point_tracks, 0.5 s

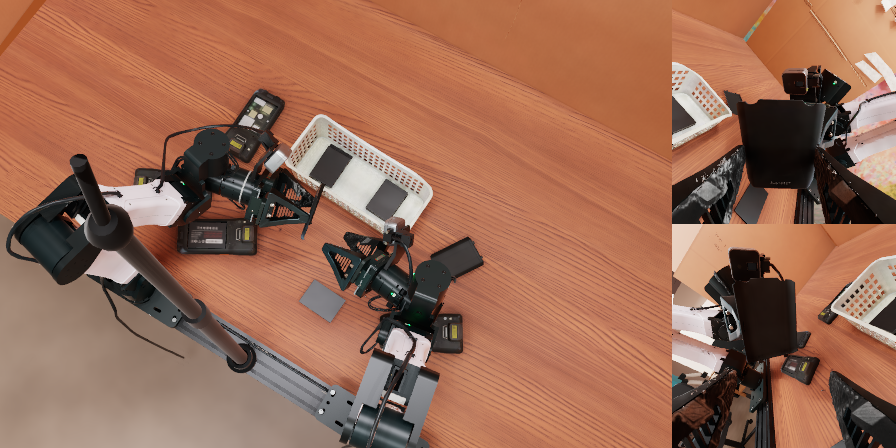R 8 35 1270, -77 -57 27, 46 -22 86, 72. L -52 -26 1263, 94 34 0, -17 44 -88, 59. Camera 1394, 0 -28 -96
0: (397.0, 286.6, 1.238)
1: (328.0, 251.5, 1.230)
2: (352.8, 238.1, 1.310)
10: (238.5, 184.4, 1.263)
11: (300.3, 219.0, 1.228)
12: (309.7, 199.3, 1.298)

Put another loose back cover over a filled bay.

0: (378.9, 292.3, 1.225)
1: (315.5, 255.8, 1.271)
2: (356.5, 247.6, 1.328)
10: (206.1, 199.9, 1.252)
11: (277.2, 223.0, 1.271)
12: (270.8, 197.0, 1.324)
